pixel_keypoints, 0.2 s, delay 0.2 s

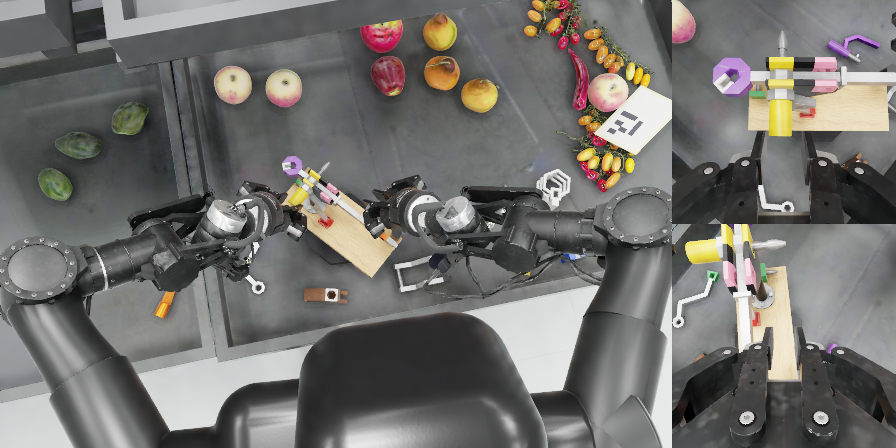R 69 -43 1113, -43 -17 89, 70 -69 20, 22. L -83 -35 1097, 30 -17 94, 79 60 -15, 31. Camera 1314, 0 -23 -97

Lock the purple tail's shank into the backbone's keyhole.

R608483587565472579585453580 L424486495462481496442459496
